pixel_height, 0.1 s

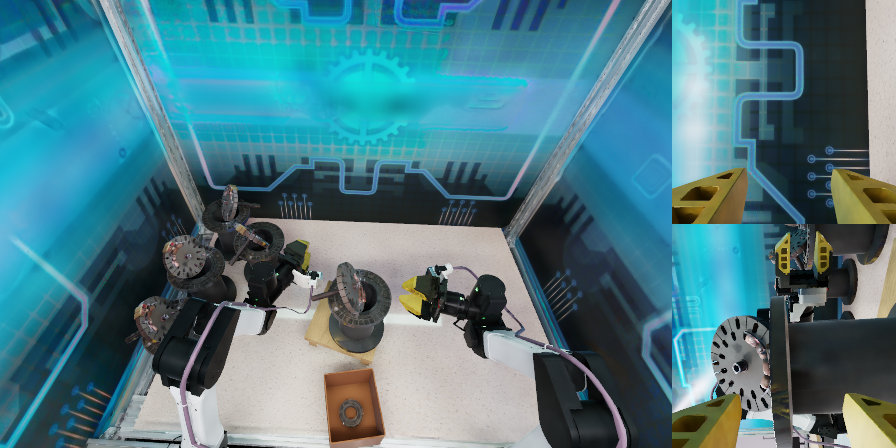R 177 676 400, -96 1 27, 0 100 -4, 50. L -78 710 558, 53 2 85, -1 100 -2, 45. Camera 895, 1 73 68, 100 -1 0

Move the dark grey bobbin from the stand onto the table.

R402294222500495501501 L306250184500500500501
